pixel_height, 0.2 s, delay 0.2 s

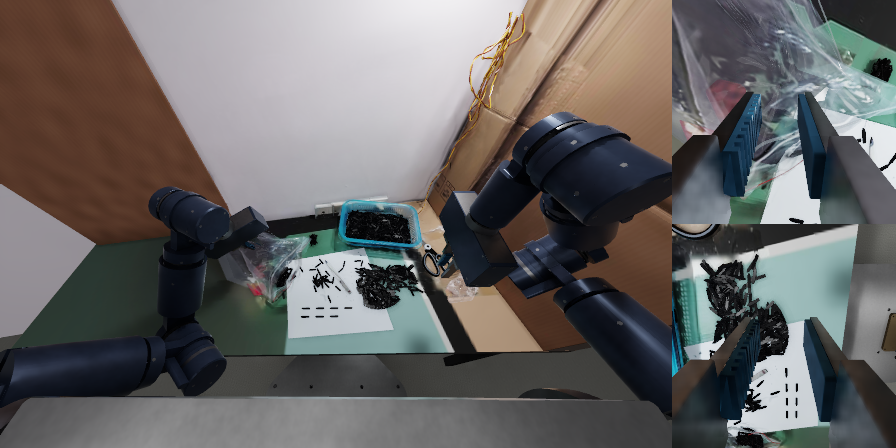R 244 437 224, 1 100 -1, -1 -1 -100, 24. L -248 553 362, 12 93 34, 85 -28 44, 20. Base. Head 0 51. Camera 703, 0 78 62, 100 0 0

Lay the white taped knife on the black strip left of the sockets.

R445268266500500500501 L255245150500500500501 B520506500
